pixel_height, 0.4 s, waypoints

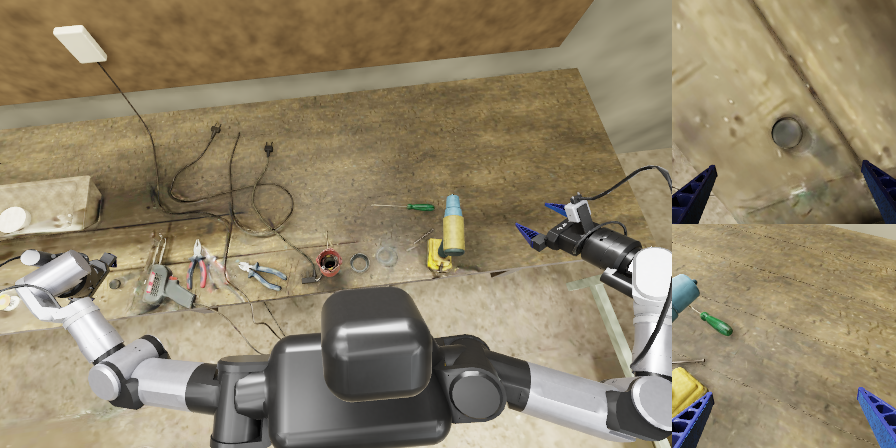R 521 856 318, -44 56 70, 84 -2 54, 103. L -707 1003 166, -31 94 15, 42 0 91, 103. Camera 1083, -1 95 33, 100 1 0

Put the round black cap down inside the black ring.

L104282073500500500460
